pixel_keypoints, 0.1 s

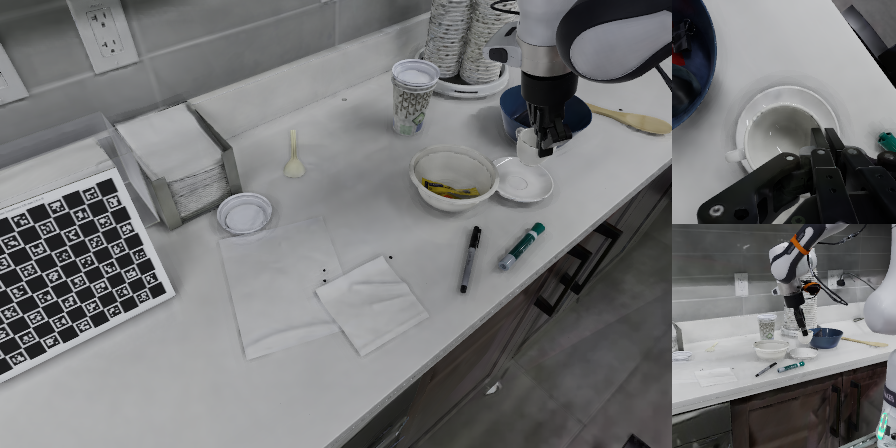R 344 -126 758, 29 60 75, 7 76 -64, 6. Camera 579, 1 -68 -74

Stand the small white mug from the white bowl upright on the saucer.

R708296498702377497707389503
